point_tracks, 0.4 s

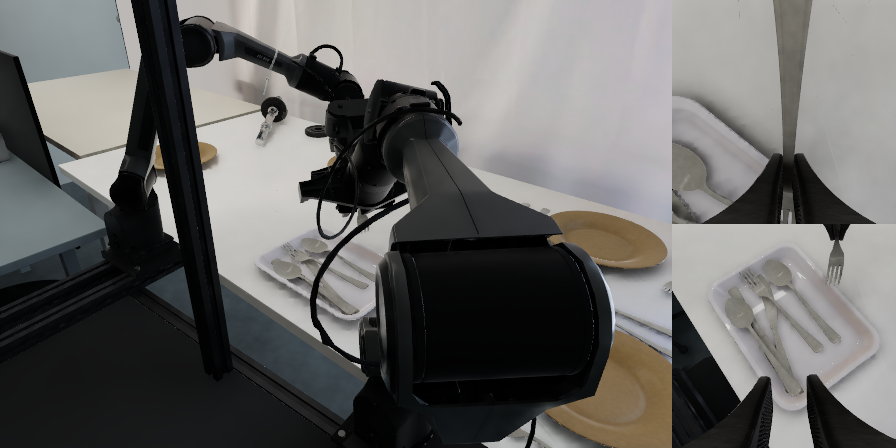R 25 -26 631, -15 33 93, 97 -12 20, 20. L 45 -45 919, 16 81 57, 99 -15 -6, 6. Camera 510, 0 -87 -49
0: (374.3, 166.2, 0.519)
1: (340.3, 206.8, 0.627)
2: (368.5, 203.5, 0.635)
10: (349.9, 147.3, 0.851)
11: (364.7, 200.3, 0.918)
12: (352.1, 202.3, 0.920)

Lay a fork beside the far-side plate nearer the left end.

0: (374.4, 166.1, 0.519)
1: (340.3, 206.8, 0.627)
2: (368.7, 203.5, 0.635)
10: (360.4, 141.0, 0.899)
11: (374.4, 188.6, 0.974)
12: (365.1, 189.0, 0.980)
